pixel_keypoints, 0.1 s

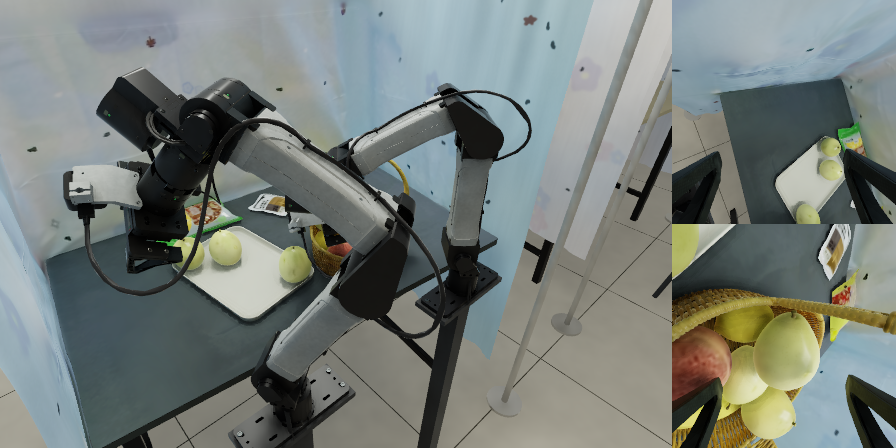R -8 -16 1040, -5 17 98, -24 -96 15, 97. L -275 15 606, -63 54 55, -31 -83 46, 98. Camera 719, -1 -82 -58

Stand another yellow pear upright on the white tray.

R501471497505525498493448498 L335438500293464500302574500
